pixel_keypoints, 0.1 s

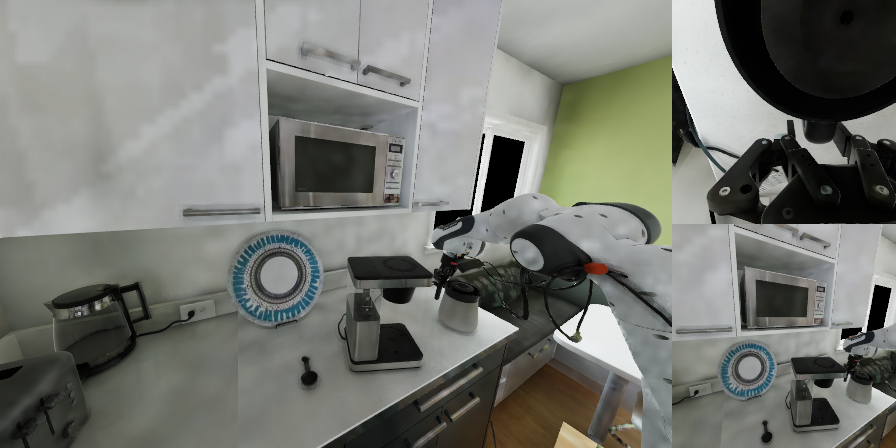R 512 291 972, -13 91 41, -90 7 -43, 45. Camera 618, 2 -98 -21

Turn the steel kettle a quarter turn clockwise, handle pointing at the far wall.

R614555491612583499598589480
